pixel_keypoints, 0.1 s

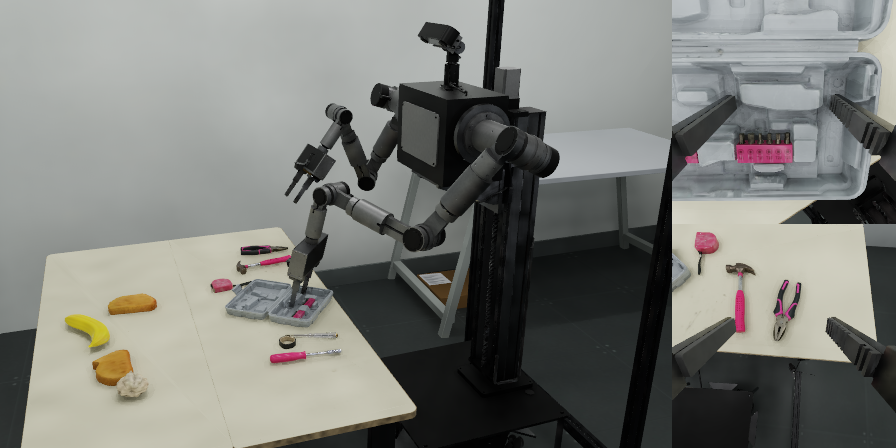R -142 -91 2262, -56 83 4, -40 -31 86, 75. L -104 200 1928, -22 89 41, 33 -33 89, 78. Camera 872, 0 -94 -34

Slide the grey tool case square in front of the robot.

R477413500463465498452451502 L471552500468598498457618502
